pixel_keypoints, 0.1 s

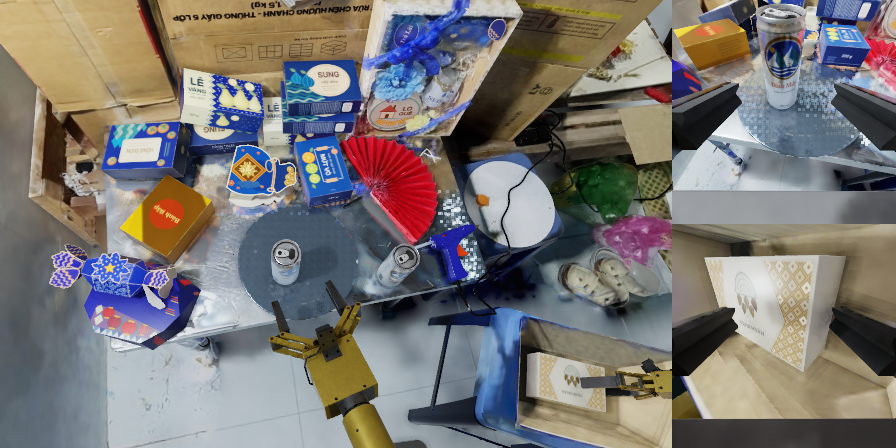R 560 366 947, -74 27 61, 66 41 62, 90. L -62 125 765, -38 -57 72, 92 -32 24, 89. Camera 850, 12 -37 -92

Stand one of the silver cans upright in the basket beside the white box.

R812741500740736498755749502 L488677503493584503434617501
